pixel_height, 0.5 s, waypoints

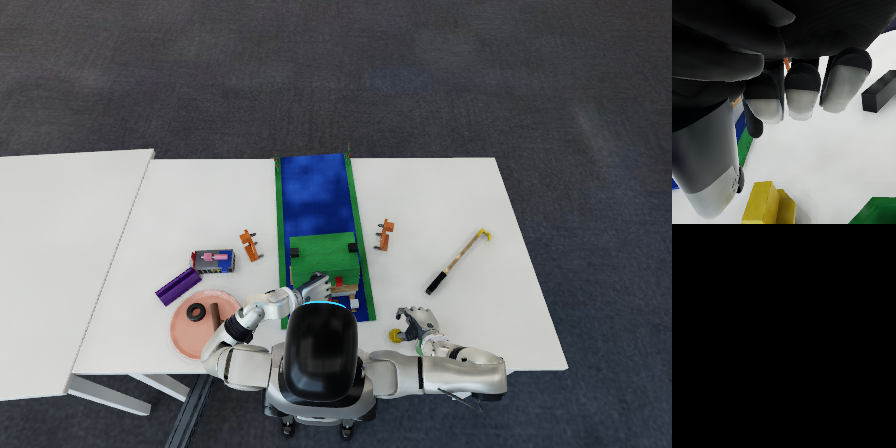R 187 1053 325, -43 90 -1, 3 0 -100, 34, tips -13 -74 125, -14 -121 125, -1 -83 78, 13 -85 73, 29 -88 66. L -38 1006 419, -6 86 51, 99 0 11, 17, tips 22 76 132, 19 105 130, 19 80 82, 32 83 74, 44 86 63. Camera 1119, 2 86 51, 100 -2 0

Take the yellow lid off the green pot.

R401297096503526540505t500499500i500501500 L313273144501500499483t500500500i500500500
